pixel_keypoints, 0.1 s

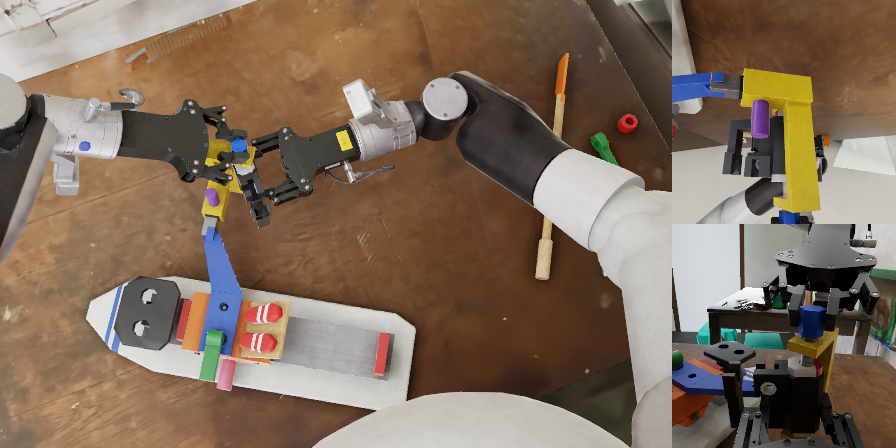R -102 -61 894, -93 33 -13, -36 -91 21, 46. L -116 -88 809, 84 5 54, -12 -95 28, 19. Camera 979, 0 -28 -96

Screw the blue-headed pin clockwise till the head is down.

R508383500423439505418418495 L295366501398364499401405501
